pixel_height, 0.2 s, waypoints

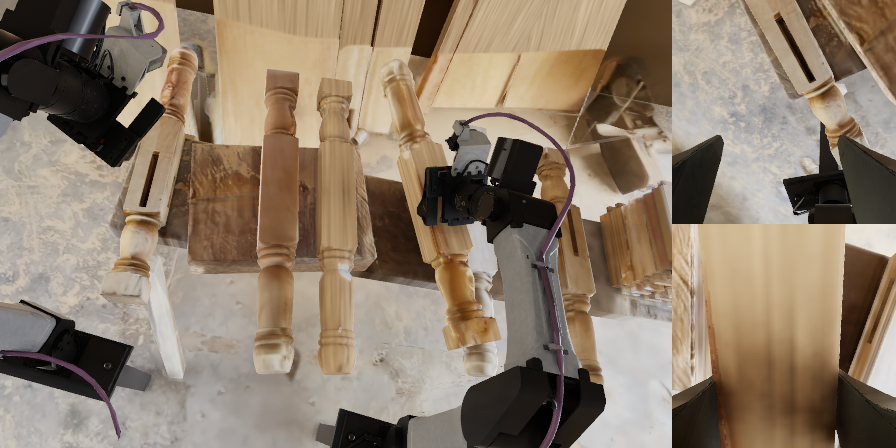R 333 665 352, -13 79 60, 98 0 20, 67. L -219 555 362, 13 87 48, 82 17 -54, 87. Camera 850, 19 90 40, 98 -21 0

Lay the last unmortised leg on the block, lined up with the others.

R433198231503482497459 L115134297509513510501
